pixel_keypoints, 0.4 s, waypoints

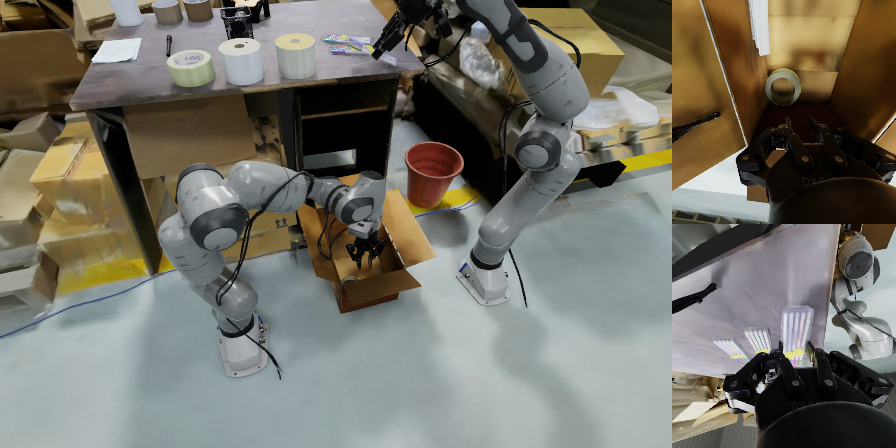R 111 -472 928, -61 46 65, -12 75 -65, 42. L 99 137 1180, -2 82 58, 95 -16 25, 36. Camera 1195, 0 -65 -76

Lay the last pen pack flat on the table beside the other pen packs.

R561199519530250503530256531 L531540557537578547519576560
